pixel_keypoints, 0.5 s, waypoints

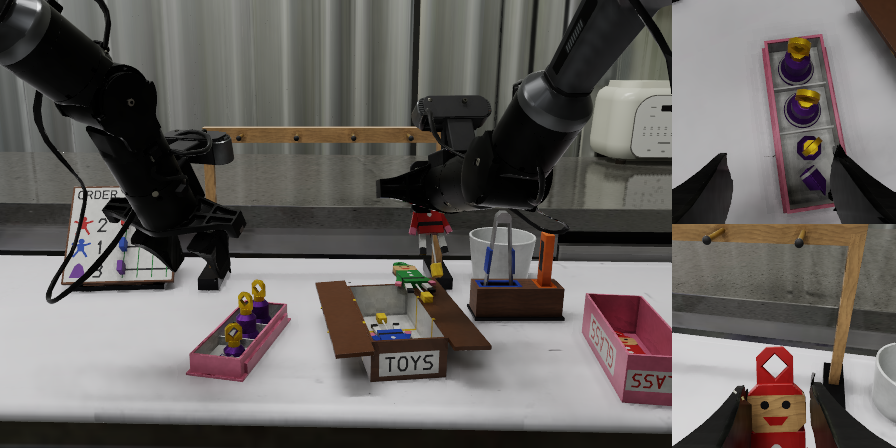R 110 -42 752, -18 1 98, 98 -4 18, 30. L -149 41 670, 21 70 69, 92 10 -38, 50. Camera 323, 0 -97 -25

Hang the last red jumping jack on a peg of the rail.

R608432593568403578596402571 L318433500393563499335551502
